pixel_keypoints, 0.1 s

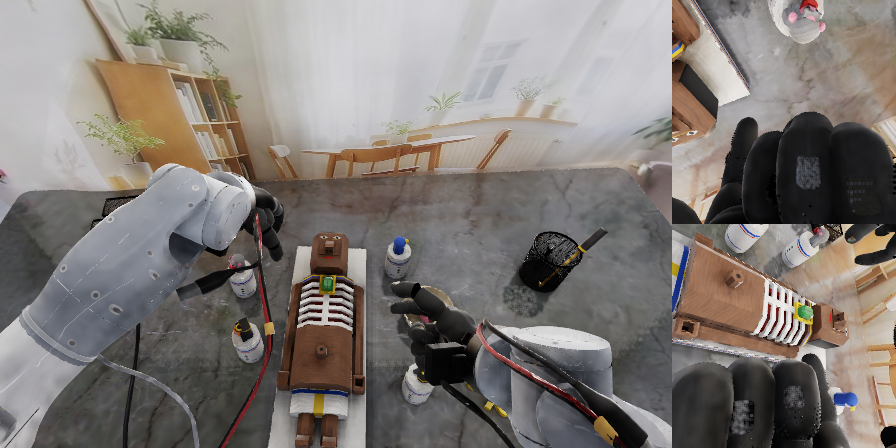R 80 120 559, -75 -49 44, -14 -53 -84, 59, tips -35 -113 220, -17 -182 209, -6 -114 116, 1 -118 100, 4 -112 83. L -126 36 695, 29 80 52, -19 -49 85, 63, tips -39 127 202, -27 205 195, -14 134 98, -5 130 90, 3 129 80. Camera 714, 0 -66 -75

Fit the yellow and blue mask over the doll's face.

R632708500557641504555610497t500500500i501501500m500500500 L380448486409515495407558490t500500500i500500500m500500500l500500500
